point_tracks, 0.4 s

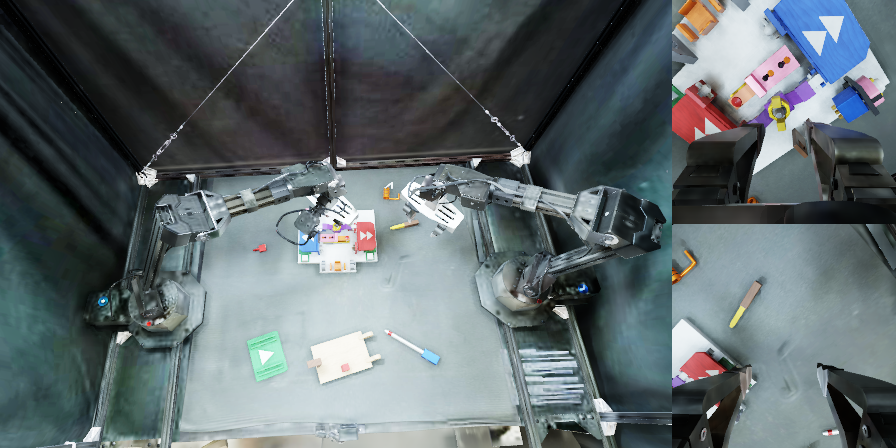R 220 6 982, 3 44 90, 75 59 -31, 57. L -6 -14 1060, 2 43 90, -78 -56 28, 31. Camera 1036, -2 -43 -90
0: (431.4, 203.3, 0.874)
1: (410.0, 217.5, 0.994)
2: (434.6, 235.2, 0.970)
10: (332.9, 197.1, 0.952)
11: (326.7, 213.6, 1.067)
12: (341.1, 223.9, 1.053)

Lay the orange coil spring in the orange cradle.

0: (416.9, 189.8, 0.898)
1: (399.4, 202.9, 1.020)
2: (419.0, 224.2, 0.992)
10: (314.8, 181.1, 0.924)
11: (309.2, 201.5, 1.037)
12: (326.6, 208.6, 1.026)
